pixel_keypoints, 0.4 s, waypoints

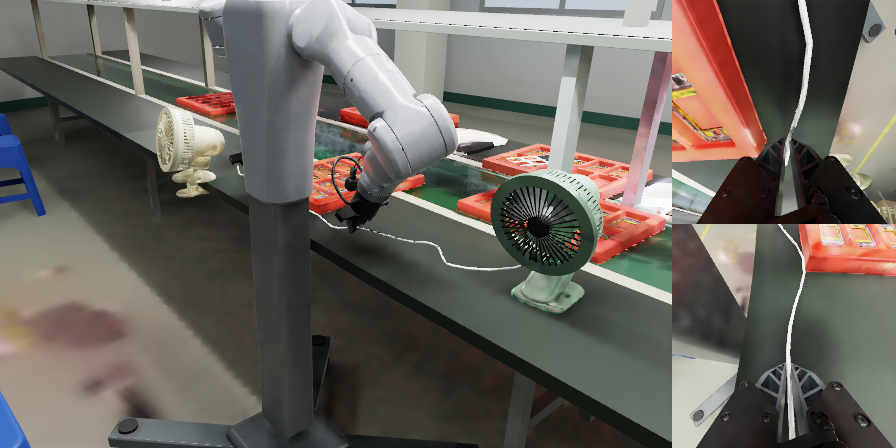R 39 15 1338, -27 60 76, 79 -31 53, 2. L -261 -142 1680, -20 68 70, -85 24 -48, 4. Camera 577, 0 -92 -40

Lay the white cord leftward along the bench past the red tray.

R531464500513512502518509499 L418388501412434502417433499
